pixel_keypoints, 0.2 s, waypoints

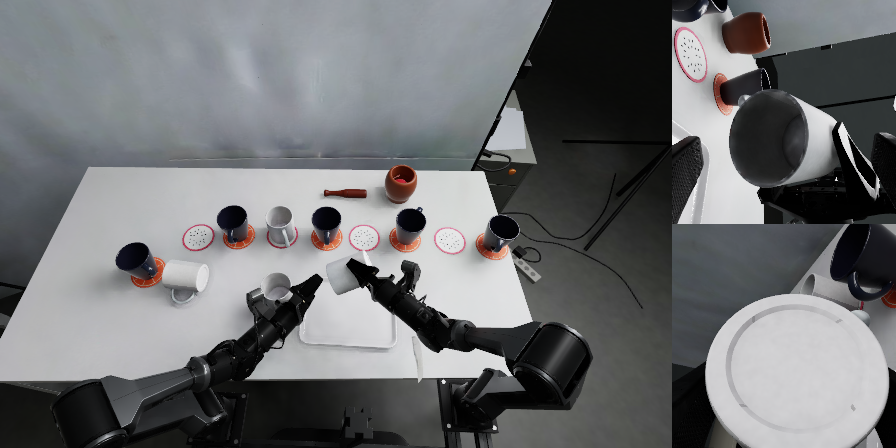R 54 110 844, -69 -52 51, 33 39 86, 79. L -56 150 812, 61 -61 51, 21 -50 -84, 99. Camera 952, 0 -55 -84

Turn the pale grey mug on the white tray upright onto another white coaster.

R559612481519552492521567453 L441667485476587462479616476
